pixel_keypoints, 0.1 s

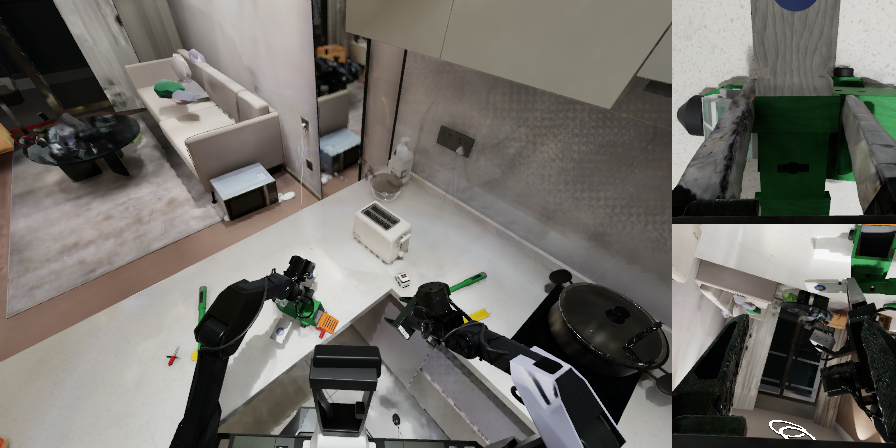R 162 235 775, -42 3 90, -68 65 -34, 65. L -120 233 974, 6 26 96, 91 38 -16, 54. Camera 966, 0 -70 -72

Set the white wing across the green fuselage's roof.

R589645500567612498550643502 L460597493475602495459592494
